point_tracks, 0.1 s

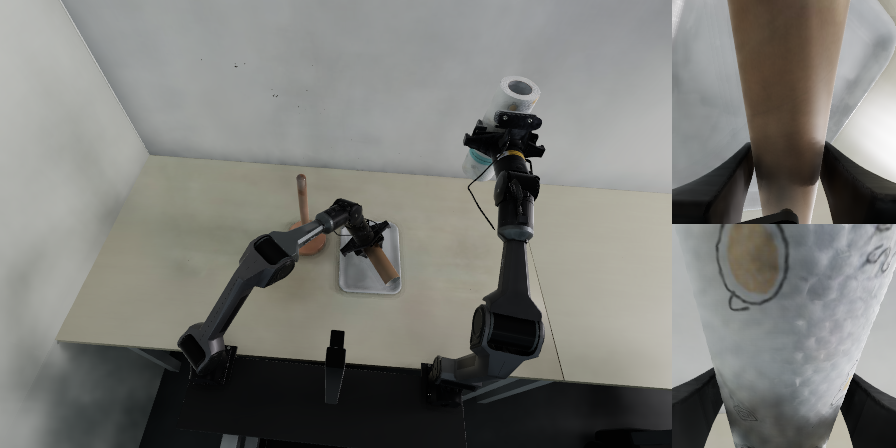R 371 -217 808, 18 -68 71, 98 17 -8, 80. L 113 78 1109, 38 52 77, 84 -54 -5, 49. Camera 1030, 2 -54 -84
0: (507.3, 157.7, 0.723)
1: (476.4, 125.4, 0.812)
2: (521.3, 131.9, 0.804)
10: (359.6, 229.7, 1.017)
11: (381.5, 243.1, 1.107)
12: (362.8, 254.9, 1.111)

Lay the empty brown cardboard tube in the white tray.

0: (507.3, 157.7, 0.724)
1: (485.5, 126.8, 0.811)
2: (512.0, 130.6, 0.806)
10: (358.9, 232.5, 1.030)
11: (380.1, 246.2, 1.120)
12: (362.9, 257.1, 1.123)
